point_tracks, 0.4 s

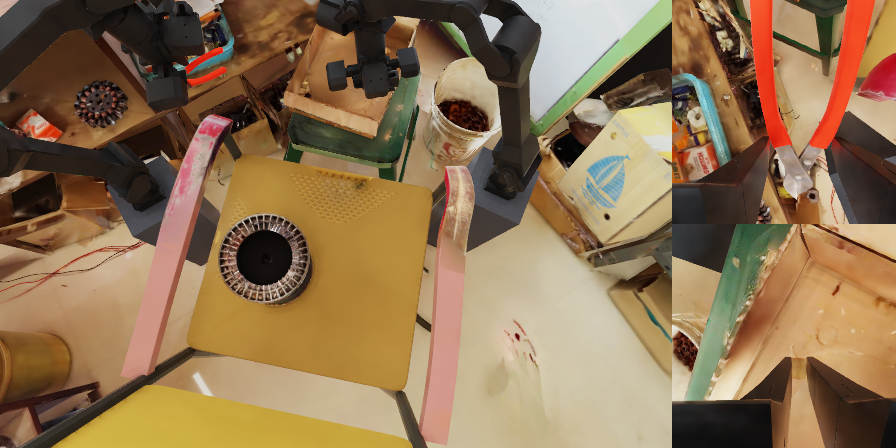R 84 -293 872, 13 38 92, -98 15 8, 7. L -277 -277 713, 14 7 99, 16 98 -9, 36. Camera 903, 0 -25 -97
0: (370.7, 50.3, 0.762)
1: (379.7, 91.4, 0.871)
2: (367.5, 93.6, 0.873)
10: (142.4, 36.5, 0.595)
11: (186.0, 86.7, 0.711)
12: (182.2, 57.8, 0.716)

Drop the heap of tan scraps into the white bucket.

0: (385.6, 29.0, 0.739)
1: (387.9, 73.7, 0.850)
2: (377.4, 73.6, 0.852)
10: (142.4, 36.6, 0.595)
11: (184.8, 77.5, 0.712)
12: (183.4, 67.1, 0.714)
